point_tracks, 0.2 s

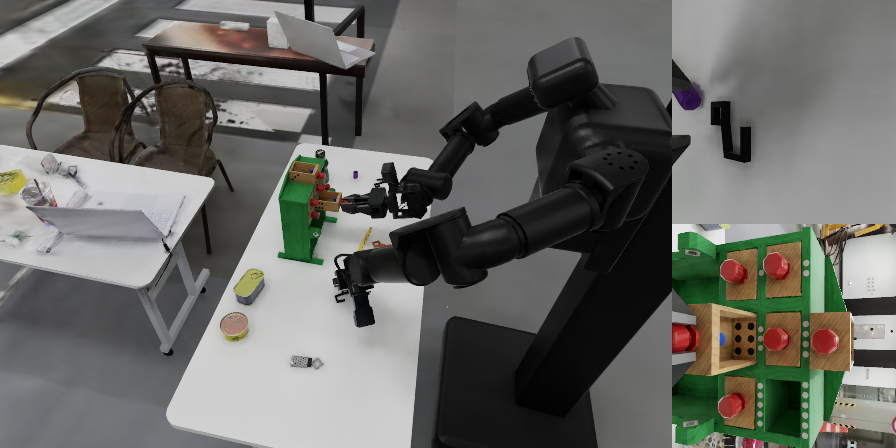R 32 -59 1324, -95 3 33, 22 -67 70, 20. L 26 166 1274, -15 22 97, -97 17 -19, 32. Camera 1042, 0 -73 -69
0: (385.8, 202.6, 1.285)
1: (345.2, 208.5, 1.310)
2: (347.9, 200.0, 1.338)
10: (352.7, 277.2, 1.158)
11: (336.3, 283.1, 1.269)
12: (353.7, 279.6, 1.279)

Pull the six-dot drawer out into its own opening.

0: (394.8, 203.8, 1.282)
1: (354.2, 208.7, 1.311)
2: (356.1, 202.5, 1.331)
10: (352.7, 277.1, 1.158)
11: (336.3, 283.0, 1.269)
12: (353.7, 279.5, 1.279)
